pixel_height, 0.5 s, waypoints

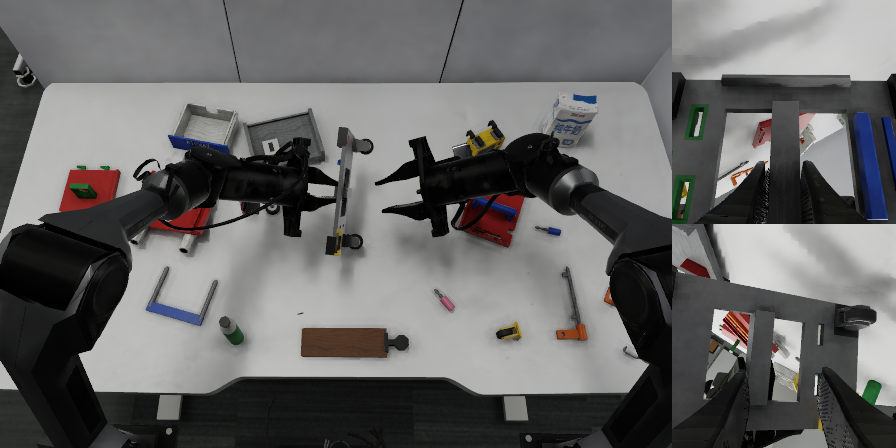R 80 708 384, -77 62 14, 26 51 -82, 37. L -5 719 397, 78 58 22, 11 -48 87, 16. Camera 840, 0 90 43, 100 0 0

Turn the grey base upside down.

R380182130471517517499 L332182120475494476484
